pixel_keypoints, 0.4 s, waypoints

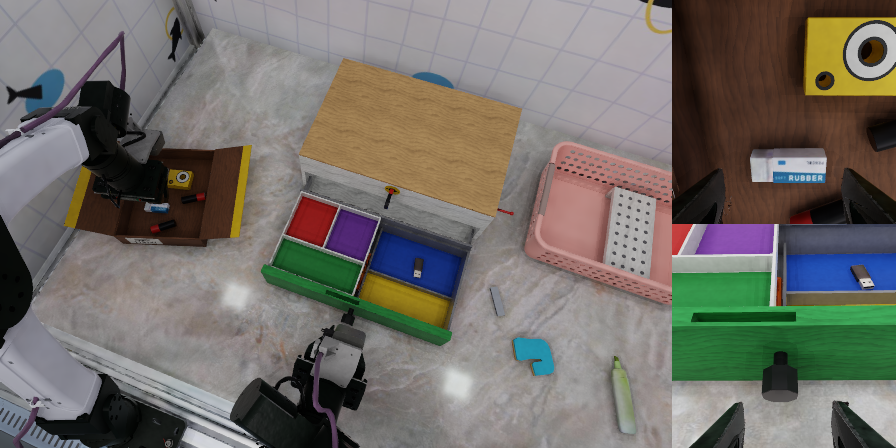R 12 176 665, 29 -58 76, 94 31 -13, 40. L -342 -54 788, -1 28 96, 99 10 -2, 55. Camera 753, 0 -38 -92

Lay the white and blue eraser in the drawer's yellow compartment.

R500730411502625440544646435 L287424521339468515297461517
